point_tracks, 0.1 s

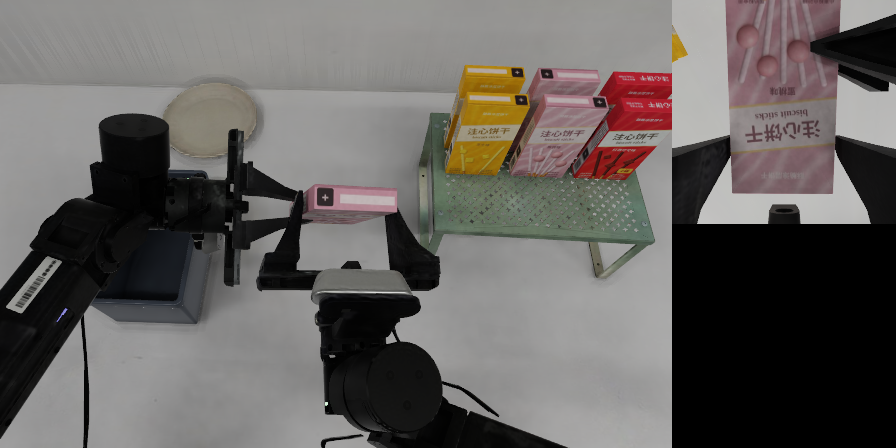R 9 -18 482, -4 -94 33, -97 -4 -23, 88. L -37 -17 545, 97 3 23, -1 100 -8, 17. Camera 784, -1 -48 -88
0: (351.8, 327.5, 0.442)
1: (396.2, 207.9, 0.494)
2: (291.7, 202.9, 0.469)
10: (192.8, 205.1, 0.517)
11: (303.2, 225.7, 0.543)
12: (303.8, 193.1, 0.547)

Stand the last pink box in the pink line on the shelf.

0: (352.3, 327.4, 0.442)
1: (393.4, 207.7, 0.493)
2: (295.9, 202.6, 0.469)
10: (192.7, 205.0, 0.517)
11: (303.2, 222.3, 0.544)
12: (303.7, 196.3, 0.546)
